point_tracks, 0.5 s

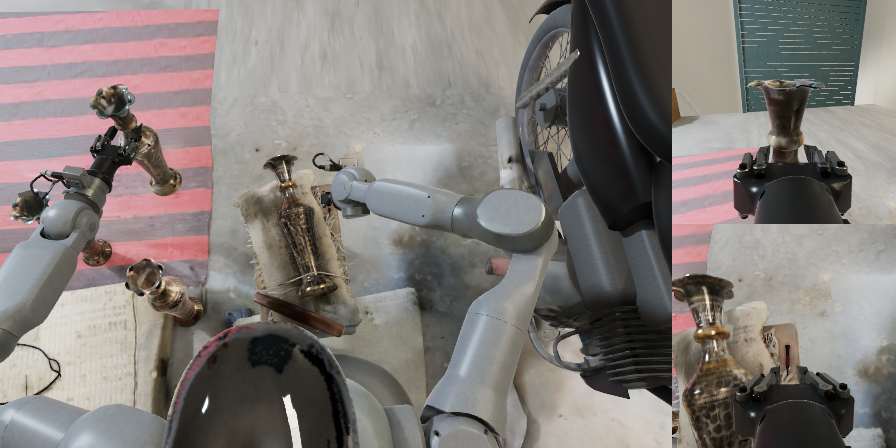R -10 -58 1256, -17 5 98, 98 -4 17, 23. L -499 -238 1112, 15 -80 58, 99 15 -5, 50. Camera 1472, 1 -40 -92
0: (340.3, 198.1, 1.138)
1: (324.7, 202.9, 1.252)
2: (340.2, 202.3, 1.260)
10: (108.1, 161.6, 1.043)
11: (143.9, 127.7, 1.110)
12: (115.9, 123.7, 1.114)

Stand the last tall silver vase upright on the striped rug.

0: (339.0, 200.9, 1.159)
1: (324.1, 205.7, 1.274)
2: (339.0, 205.1, 1.281)
10: (102.3, 177.4, 1.096)
11: (124.7, 142.1, 1.166)
12: (113.1, 141.4, 1.166)
